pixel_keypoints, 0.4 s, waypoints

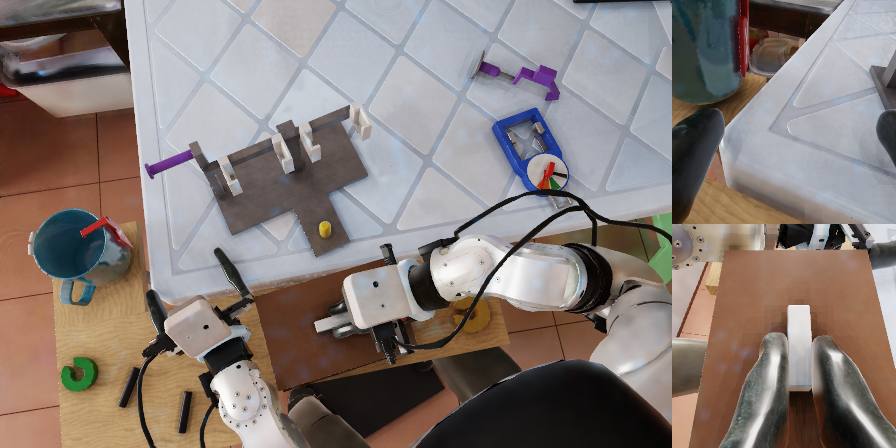R 6 105 576, -78 37 51, -29 -93 23, 12. L -181 63 632, -49 -78 39, 86 -51 6, 83. Camera 680, 0 -25 -97

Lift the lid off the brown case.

R654497523550514540553489536
